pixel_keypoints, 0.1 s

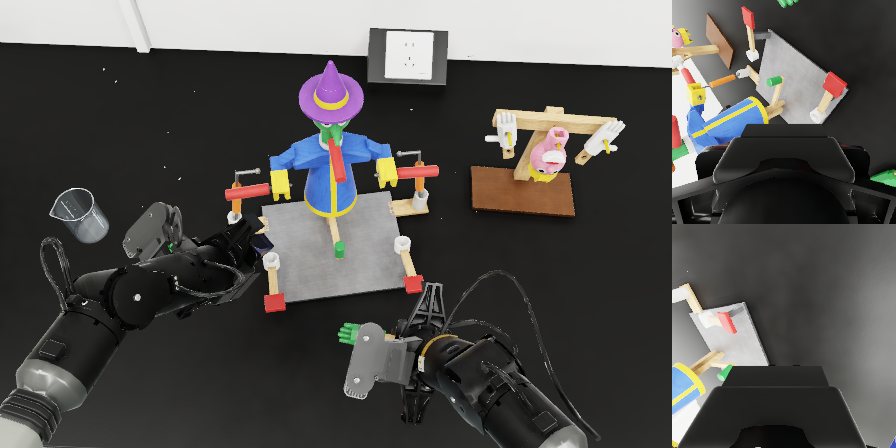R 83 153 738, -20 0 98, -15 99 -3, 16. L -107 42 723, 45 -13 88, -61 67 42, 45. Camera 824, 1 -49 -87

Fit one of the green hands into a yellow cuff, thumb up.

R598710500565665500563689500 L365609510424624496446568508
